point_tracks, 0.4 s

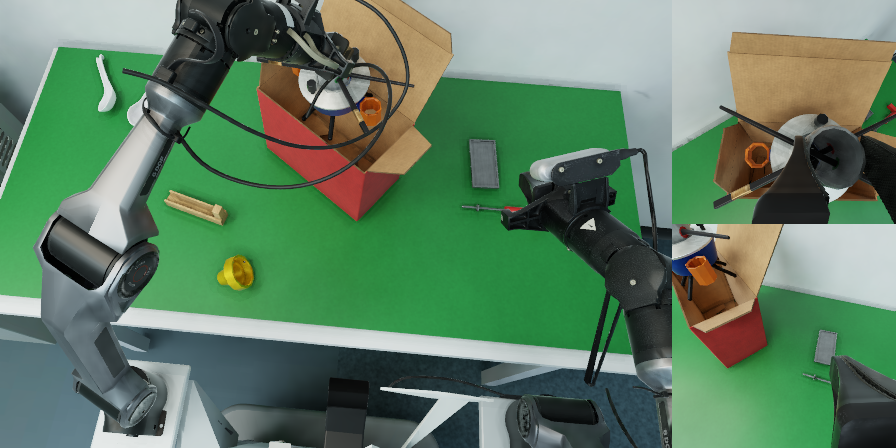R 262 -56 680, -22 -52 83, 97 -24 10, 0. L -7 -239 672, 47 -21 86, 75 60 -26, 46. Camera 861, 0 -38 -93
0: (585.4, 229.4, 0.580)
1: (522.8, 184.5, 0.679)
2: (536.5, 181.1, 0.681)
10: (280.7, 34.7, 0.569)
11: (349.9, 57.9, 0.663)
12: (312.8, 32.7, 0.681)

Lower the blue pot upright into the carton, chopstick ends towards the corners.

0: (585.4, 229.3, 0.580)
1: (522.7, 184.6, 0.678)
2: (536.4, 181.1, 0.680)
10: (293.1, 62.8, 0.624)
11: (340.9, 75.4, 0.727)
12: (330.6, 68.0, 0.732)
